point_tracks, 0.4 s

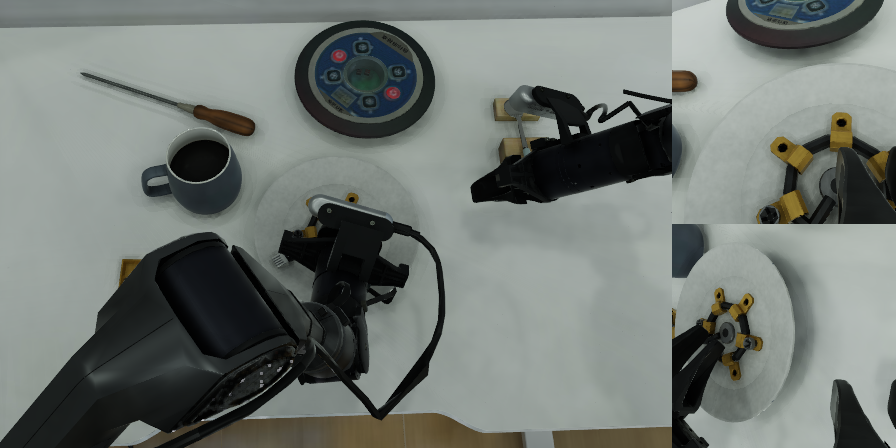R 184 -41 870, -66 19 73, 74 -4 67, 26. L 16 0 866, 10 -54 84, 96 28 7, 22. Camera 863, 2 -41 -91
0: (580.3, 164.3, 0.783)
1: (478.3, 189.8, 0.855)
2: (501.1, 189.4, 0.886)
10: (340.4, 285.7, 0.766)
11: (366.2, 228.8, 0.867)
12: (332.8, 219.1, 0.864)

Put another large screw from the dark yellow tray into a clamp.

0: (580.3, 164.3, 0.783)
1: (478.2, 189.7, 0.855)
2: (501.2, 189.4, 0.886)
10: (276.4, 265.3, 0.749)
11: (319.6, 239.7, 0.861)
12: (290.0, 221.2, 0.861)
